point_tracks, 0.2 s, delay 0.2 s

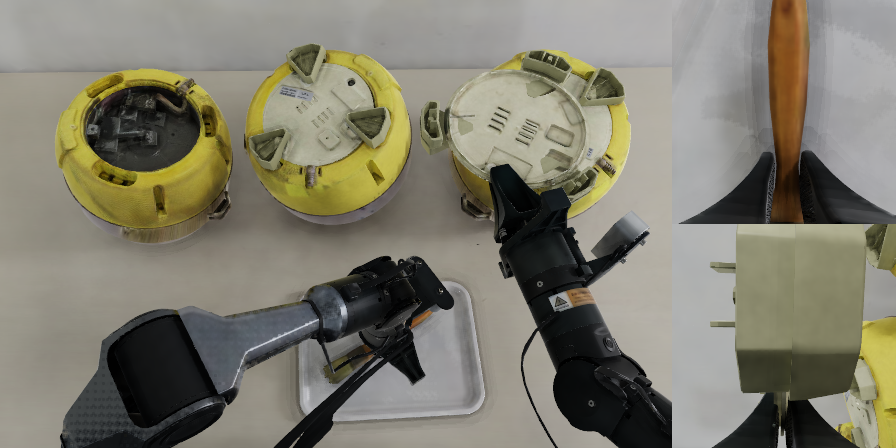R 175 -46 613, -27 -86 43, 2 44 90, 4. L 67 164 840, 7 41 91, 53 76 -38, 14. Camera 863, -4 -44 -90
0: (553.1, 284.3, 0.562)
1: (506.7, 174.3, 0.602)
2: (501.3, 185.9, 0.624)
10: (383.5, 317.0, 0.731)
11: (389.6, 349.1, 0.834)
12: (376.2, 329.0, 0.847)

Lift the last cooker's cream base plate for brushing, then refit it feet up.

0: (552.7, 284.1, 0.563)
1: (506.7, 175.4, 0.606)
2: (502.3, 185.2, 0.624)
10: (382.2, 322.1, 0.737)
11: (384.5, 350.5, 0.842)
12: (376.9, 338.8, 0.849)
